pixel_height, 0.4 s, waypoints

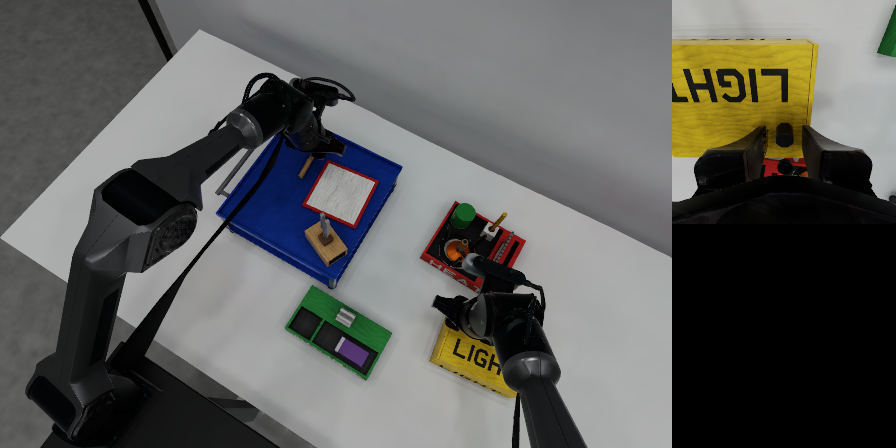R 231 750 140, 8 98 16, -91 1 42, 33. L -39 716 473, 14 94 30, -91 0 40, 27. Camera 835, 0 92 39, 100 0 0

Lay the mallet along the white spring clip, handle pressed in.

R471319116501500501501 L316148104500501499499
